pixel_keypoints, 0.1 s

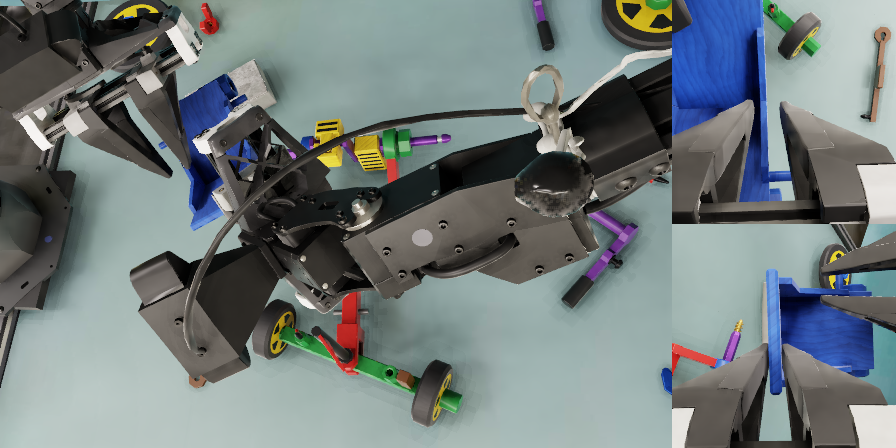R -74 -21 539, -49 -15 86, -47 -78 -41, 6. L -142 -59 576, 49 72 50, -87 46 19, 14. Camera 707, -27 -36 -89

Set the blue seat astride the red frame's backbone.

R477493501415476499402445503 L239214493316414491354382489
